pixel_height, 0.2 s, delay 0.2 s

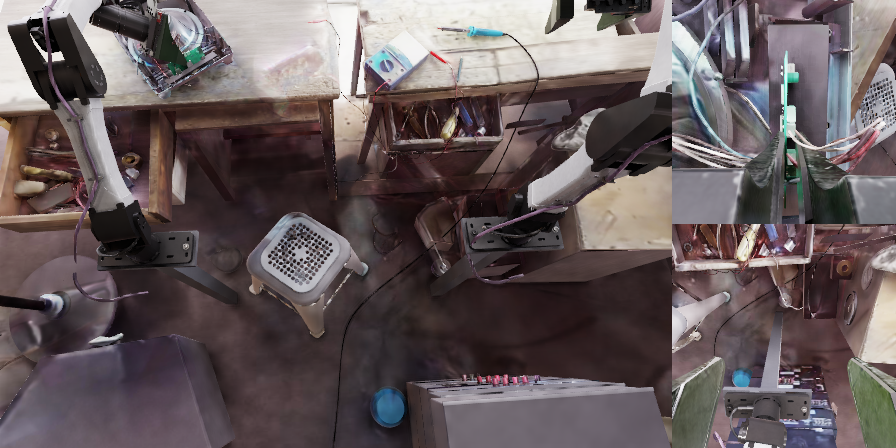R 408 516 549, -4 88 46, 100 1 7, 87. L -390 763 706, 76 64 15, 52 -44 -73, 7. Camera 826, -1 94 33, 100 1 0

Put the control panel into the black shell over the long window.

R576022310 L180060061500500501493
